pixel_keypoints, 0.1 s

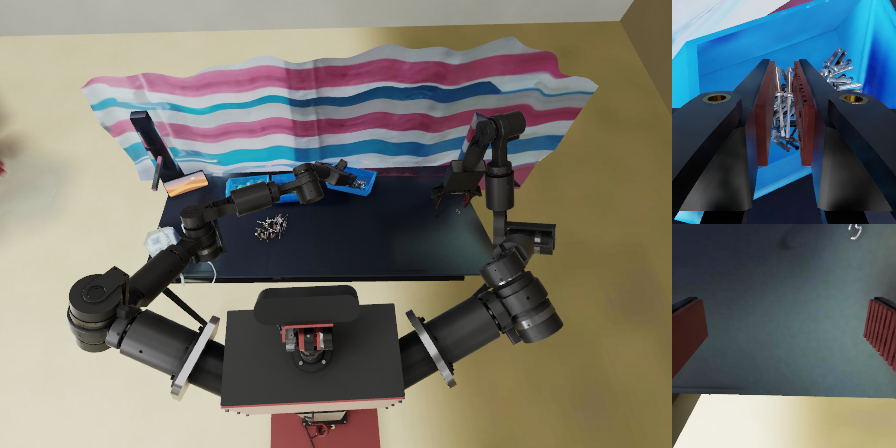R 365 -59 1319, 0 47 88, 100 -4 3, 86. L 56 -169 1481, 42 -4 91, 80 50 -34, 11. Camera 1288, 1 -45 -89

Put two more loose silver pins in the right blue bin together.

R622442500596474500628472500 L502427500518433501513429499
